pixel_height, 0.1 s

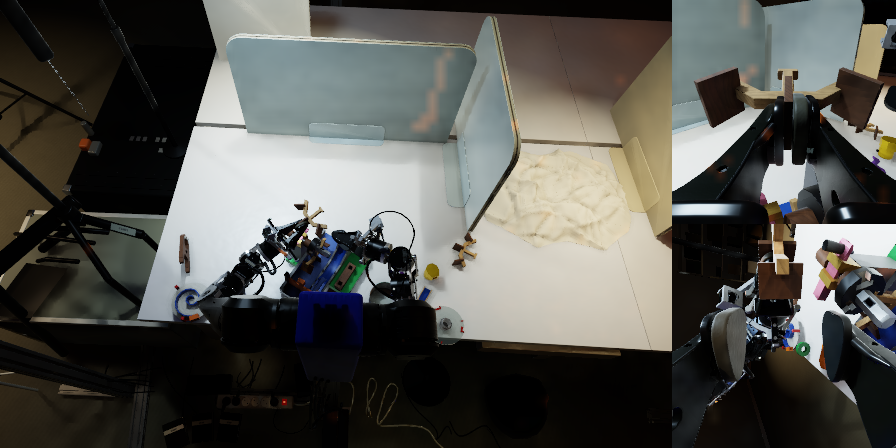R 19 1029 516, -85 27 45, 36 92 13, 52. L -86 1049 577, 78 -29 55, 56 -4 -83, 5. Camera 1278, 1 88 48, 100 -1 0

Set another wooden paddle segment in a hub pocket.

R362244247508510477501 L303224227502499505495
